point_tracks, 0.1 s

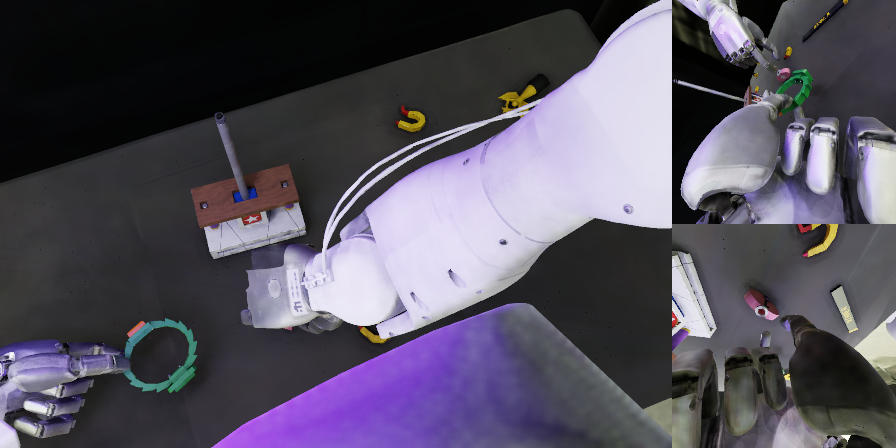R -58 112 736, -1 35 94, 95 29 -9, 25, tips -29 -79 199, -24 -109 196, -14 -76 99, 6 -79 90, 22 -88 79. L -244 161 702, 96 8 28, -29 20 94, 11, tips -40 86 192, -38 103 191, -18 73 100, 1 74 93, 22 80 85. Camera 789, 0 -38 -93
0: (281.7, 292.7, 0.623)
1: (271.1, 310.7, 0.738)
2: (306.3, 321.9, 0.734)
3: (-0.029, -0.079, 0.199)
4: (-0.024, -0.109, 0.196)
5: (-0.014, -0.076, 0.099)
6: (0.006, -0.079, 0.090)
7: (0.022, -0.088, 0.079)
10: (11.4, 360.9, 0.669)
11: (126.4, 362.3, 0.717)
12: (125.3, 362.8, 0.688)
13: (-0.040, 0.086, 0.192)
14: (-0.038, 0.103, 0.191)
15: (-0.018, 0.073, 0.100)
16: (0.001, 0.074, 0.093)
17: (0.022, 0.080, 0.085)

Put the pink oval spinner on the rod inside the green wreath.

0: (278.3, 302.3, 0.622)
1: (268.6, 313.2, 0.739)
2: (306.3, 322.8, 0.735)
10: (11.7, 361.5, 0.669)
11: (126.4, 362.9, 0.712)
12: (125.8, 363.2, 0.693)
